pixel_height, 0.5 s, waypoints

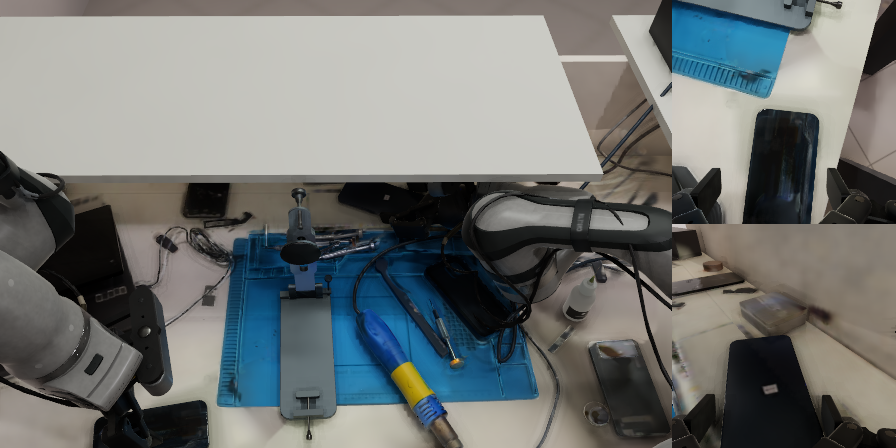R 104 828 734, -73 46 51, 57 1 82, 89. L -236 773 327, 25 97 7, 29 0 -96, 87. Camera 838, 0 77 64, 100 0 0

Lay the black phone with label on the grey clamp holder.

R395201010500500500501 L153404075498493506499
